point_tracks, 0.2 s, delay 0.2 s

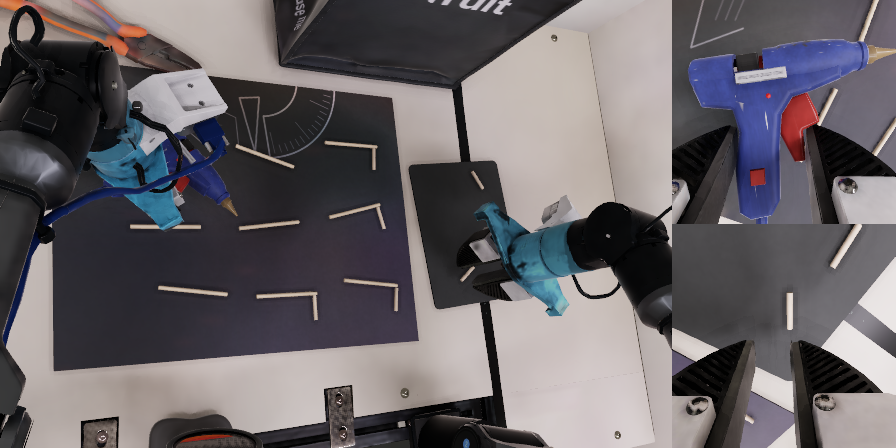R 188 64 838, -43 20 88, 62 78 12, 23. L -201 -51 661, -5 19 98, 54 83 -13, 45. Camera 720, 43 -19 -88
0: (538.4, 257.2, 0.732)
1: (465.4, 258.8, 0.835)
2: (484.0, 283.1, 0.840)
10: (114.9, 140.7, 0.543)
11: (163.4, 201.8, 0.657)
12: (133.4, 151.9, 0.665)

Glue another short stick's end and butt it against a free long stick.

0: (545.2, 255.6, 0.737)
1: (471.4, 257.1, 0.839)
2: (490.4, 281.8, 0.845)
10: (115.1, 140.7, 0.543)
11: (153.0, 184.4, 0.660)
12: (143.8, 169.0, 0.662)
